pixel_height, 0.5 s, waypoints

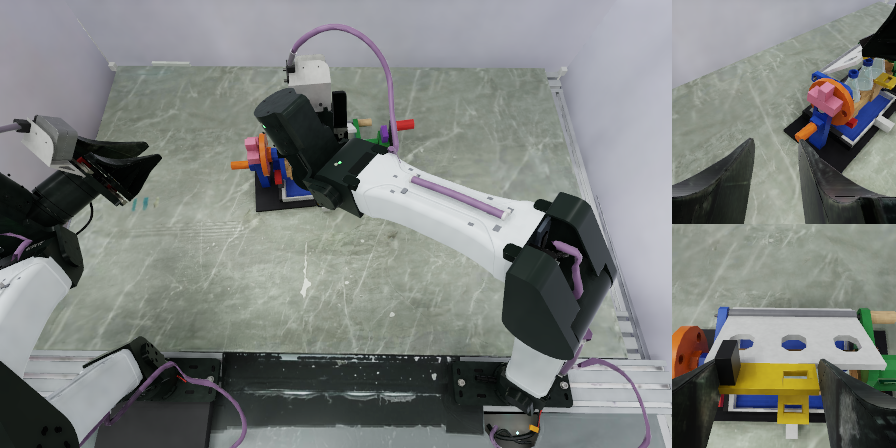R -48 530 406, -11 43 90, 99 1 11, 67. L -300 489 333, 62 1 78, 78 0 -62, 32. Camera 720, 0 92 39, 100 0 0

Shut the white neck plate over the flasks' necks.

R312140178501500500494 L146152231500500500499
